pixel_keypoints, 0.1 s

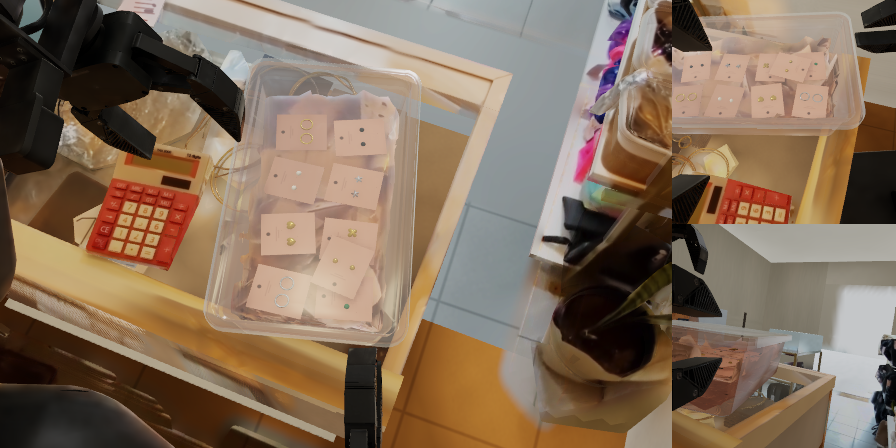R 28 134 644, 2 -89 46, 14 46 88, 37. L -130 -76 672, 45 43 78, -89 11 45, 103. Camera 731, 1 -43 -90

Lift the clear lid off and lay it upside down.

R520887503520699505524721499 L285277500
